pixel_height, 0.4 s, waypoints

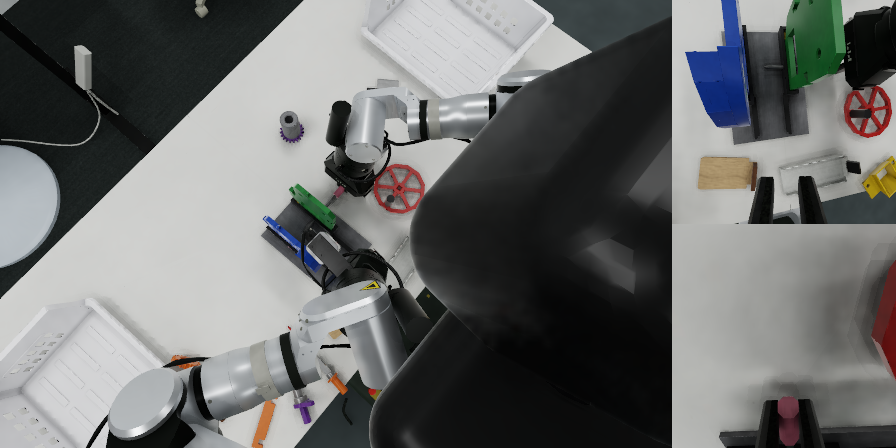R 20 907 272, -13 98 -16, 76 0 -65, 16. L 25 731 54, -10 92 38, 70 -21 68, 19. Camera 932, 0 98 19, 100 0 0

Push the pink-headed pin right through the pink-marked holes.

R342188025500500500484 L350271201500500500499
